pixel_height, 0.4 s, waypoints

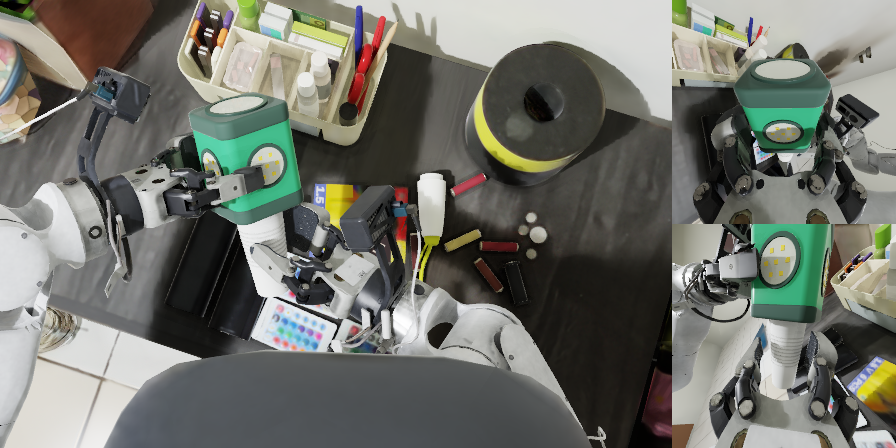R -64 864 134, -84 11 53, 48 63 62, 61. L -105 822 198, 80 42 43, 58 -72 -38, 88. Camera 1065, 0 99 17, 100 0 0

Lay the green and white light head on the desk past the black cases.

R386263162492505462501 L176174216491522544459
